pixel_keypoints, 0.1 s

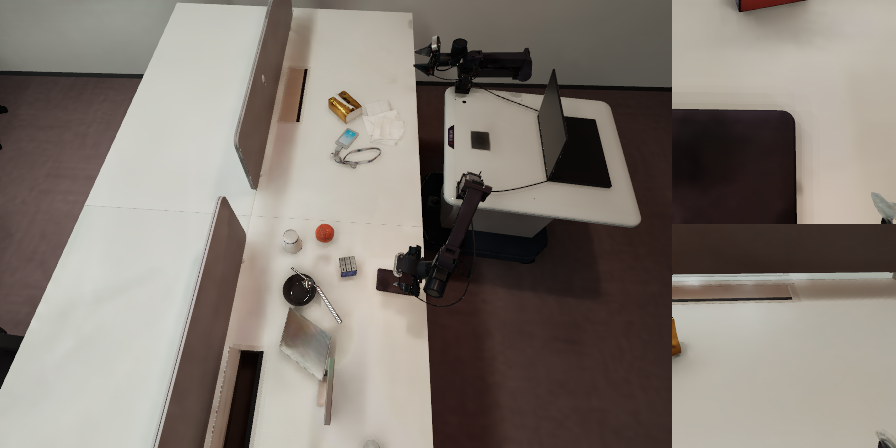R 377 -769 1622, -98 -11 16, 17 -89 43, 87. L 225 167 1237, -62 13 77, 18 -93 31, 88. Camera 1258, 0 -45 -89

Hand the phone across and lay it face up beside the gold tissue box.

R607256500 L596579505569556501565600505
